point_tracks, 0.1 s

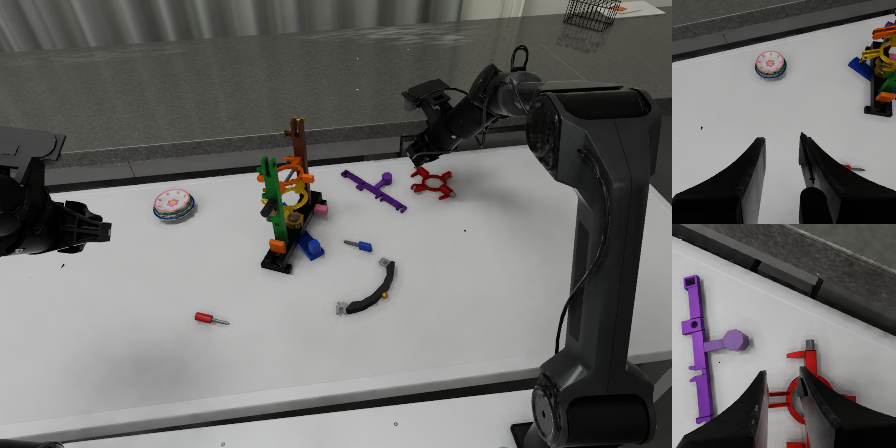R 163 -127 862, -29 35 89, 81 -41 42, 19. L -305 -2 541, 5 -2 100, 99 11 -5, 25. Camera 582, -4 -72 -70
0: (454.7, 122.4, 0.755)
1: (414.2, 160.8, 0.854)
2: (429.2, 153.8, 0.870)
10: (1.2, 224.7, 0.421)
11: (98.7, 224.8, 0.540)
12: (61.9, 220.7, 0.542)

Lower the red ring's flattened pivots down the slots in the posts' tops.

0: (460.0, 123.5, 0.764)
1: (421.3, 160.5, 0.866)
2: (436.1, 153.3, 0.880)
10: (-3.4, 221.3, 0.420)
11: (95.4, 226.1, 0.538)
12: (57.7, 223.8, 0.540)
